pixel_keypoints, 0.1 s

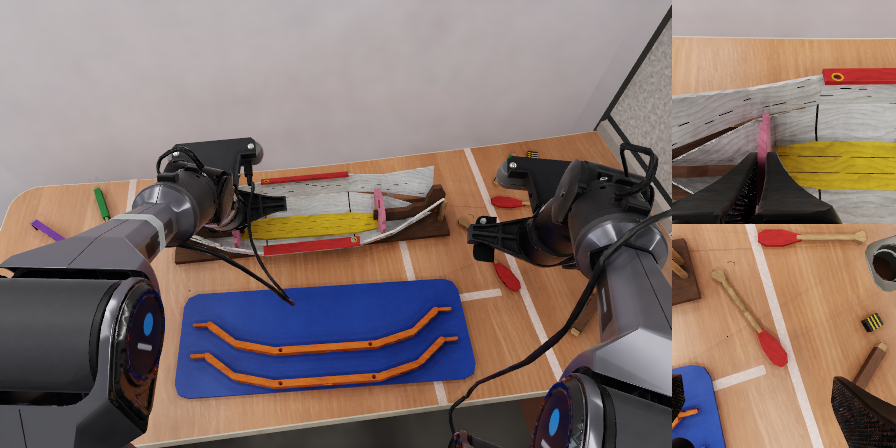R 247 39 612, 11 26 96, 98 12 -14, 97. L -156 -14 709, -6 9 99, 99 -11 7, 4. Camera 646, 0 -56 -83

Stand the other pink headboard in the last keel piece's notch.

R720510500640535500737552499 L384472505405487504392490504
